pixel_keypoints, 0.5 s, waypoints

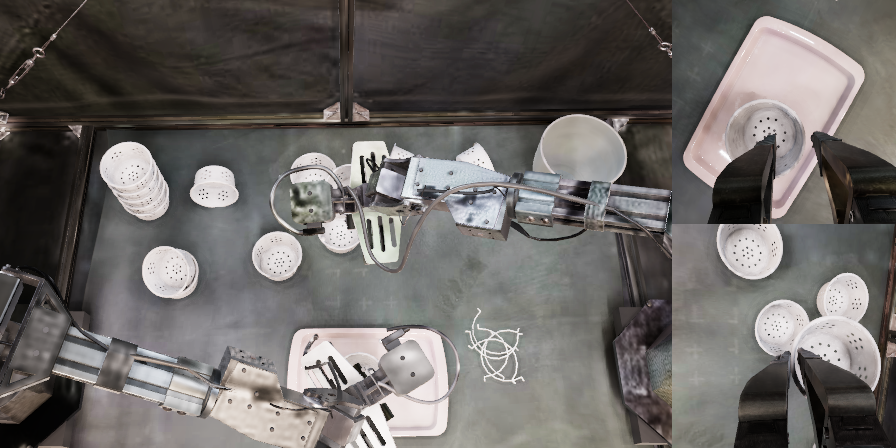R 20 -15 904, -31 13 94, -9 -99 11, 3. L 45 219 846, 37 12 92, 53 79 -31, 28. Camera 955, -1 -40 -92

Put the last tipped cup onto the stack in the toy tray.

R584546460533563458532543457 L344720460408728467388675467
